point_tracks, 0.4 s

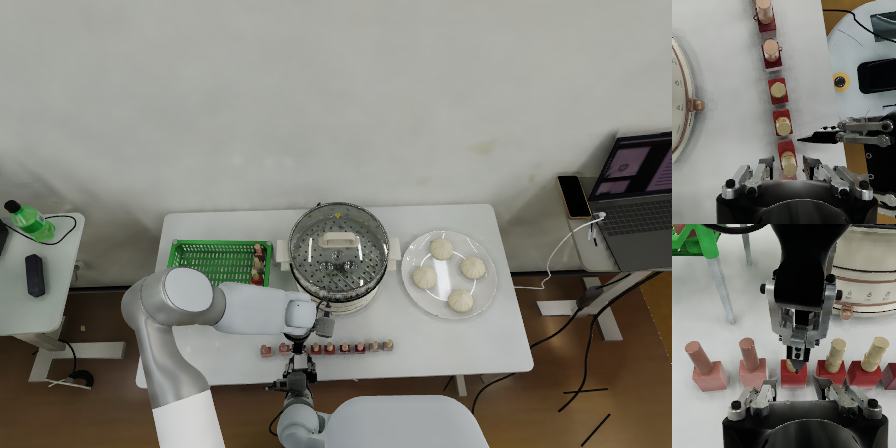R -102 391 1271, -4 -26 96, 100 -3 4, 39. L -99 356 1261, -1 49 87, -15 86 -49, 35. Camera 1348, 1 -49 -87
0: (299.9, 382.0, 1.155)
1: (291.3, 357.2, 1.270)
2: (311.6, 356.4, 1.272)
10: (299.8, 334.9, 1.156)
11: (300.4, 355.5, 1.247)
12: (304.0, 336.7, 1.274)

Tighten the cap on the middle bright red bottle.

0: (305.5, 382.9, 1.151)
1: (296.5, 357.8, 1.265)
2: (316.7, 356.9, 1.267)
10: (306.0, 334.7, 1.155)
11: (307.7, 355.7, 1.246)
12: (308.3, 336.2, 1.273)
